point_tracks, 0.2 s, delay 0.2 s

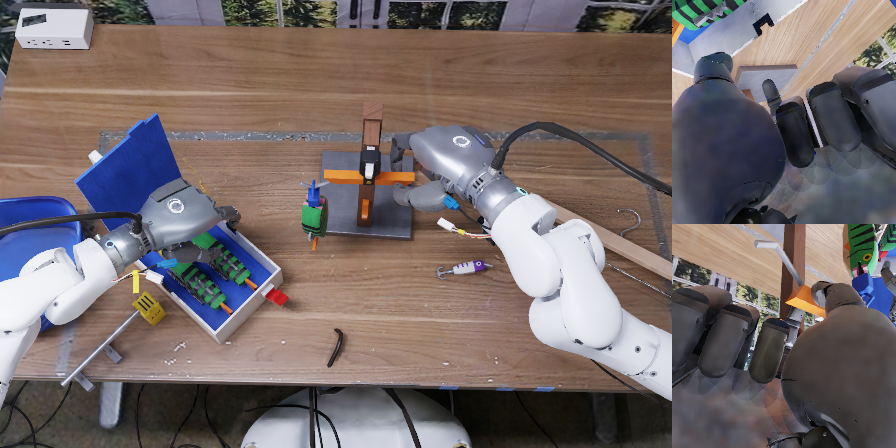R 82 -62 996, -32 25 91, -5 96 -28, 10, tips -67 -152 222, -66 -169 224, -35 -148 128, -15 -150 123, 1 -156 118. L -182 21 1155, 17 19 97, 46 -89 9, 39, tips -60 146 221, -59 195 222, -27 155 120, -5 155 118, 13 161 109. Camera 1195, 0 -40 -92
0: (434.2, 148.8, 0.887)
1: (395.9, 168.7, 1.000)
2: (395.3, 189.3, 0.992)
3: (-0.067, -0.152, 0.222)
4: (-0.066, -0.169, 0.224)
5: (-0.035, -0.148, 0.128)
6: (-0.015, -0.150, 0.123)
7: (0.001, -0.156, 0.118)
10: (194.8, 223.0, 1.039)
11: (230.5, 220.7, 1.157)
12: (213.3, 253.3, 1.152)
13: (-0.060, 0.146, 0.221)
14: (-0.059, 0.195, 0.222)
15: (-0.027, 0.155, 0.120)
16: (-0.005, 0.155, 0.118)
17: (0.013, 0.161, 0.109)

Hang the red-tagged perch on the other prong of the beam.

0: (434.3, 148.5, 0.886)
1: (395.9, 171.9, 0.999)
2: (395.5, 185.6, 0.993)
10: (197.3, 218.1, 1.053)
11: (222.9, 221.4, 1.175)
12: (199.3, 248.8, 1.165)
